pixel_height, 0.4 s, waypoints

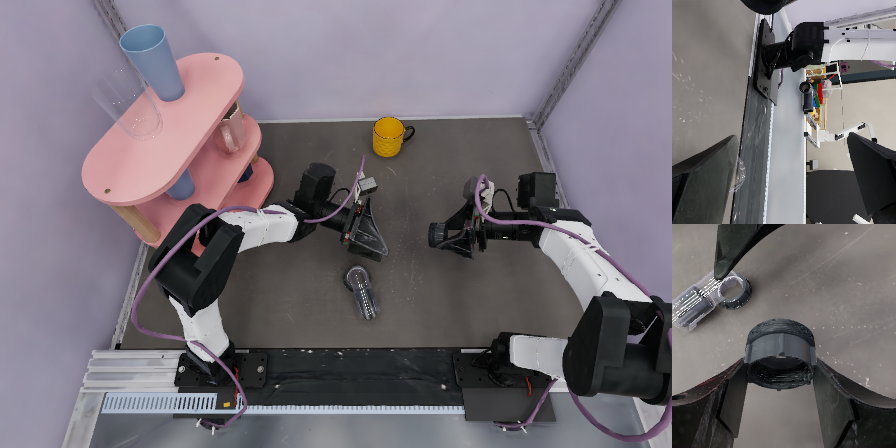R 213 706 366, -90 36 26, 32 13 94, 51. L 70 700 327, 93 16 -32, 6 -96 -28, 88. Camera 854, -3 87 49, 100 4 0

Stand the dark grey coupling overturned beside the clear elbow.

R419237191521483536460 L383236186468475490501
